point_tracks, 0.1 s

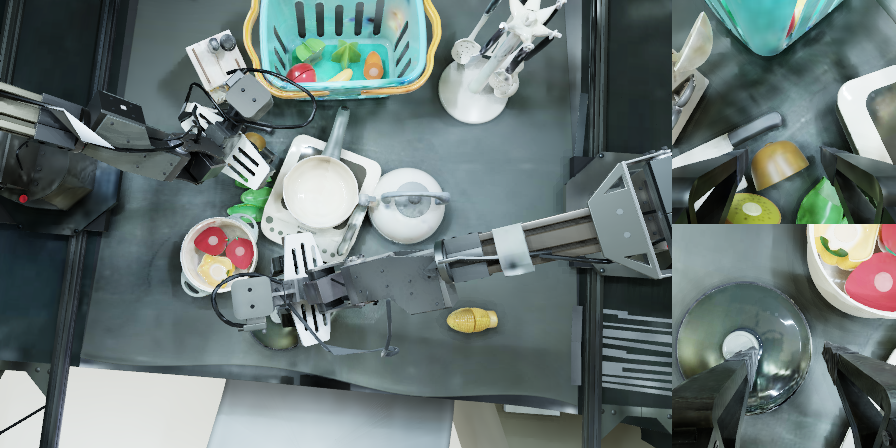R -90 105 673, -56 18 81, -17 -98 11, 45. L -131 -135 718, 33 -27 90, 75 65 -8, 60. Camera 724, 1 -11 -99
0: (318.9, 286.1, 0.576)
1: (281.9, 311.8, 0.670)
2: (275.6, 270.7, 0.676)
10: (215.5, 151.5, 0.609)
11: (275.2, 158.5, 0.715)
12: (239.8, 127.8, 0.721)

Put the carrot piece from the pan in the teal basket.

0: (320.2, 286.8, 0.567)
1: (284.3, 313.4, 0.662)
2: (277.3, 271.5, 0.669)
10: (214.7, 150.6, 0.611)
11: (274.3, 157.6, 0.717)
12: (239.2, 127.2, 0.723)
